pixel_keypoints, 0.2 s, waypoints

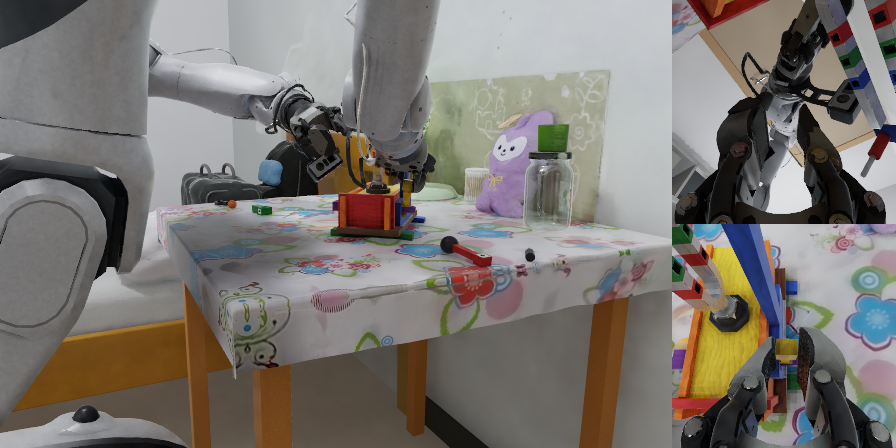R 124 -79 895, 24 31 92, 95 11 -29, 17. L 6 -153 920, 53 44 -73, 78 -58 23, 19. Camera 207, 0 -98 -20

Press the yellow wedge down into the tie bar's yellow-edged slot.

R562392503565438500579440505 L470340500513360501493380499
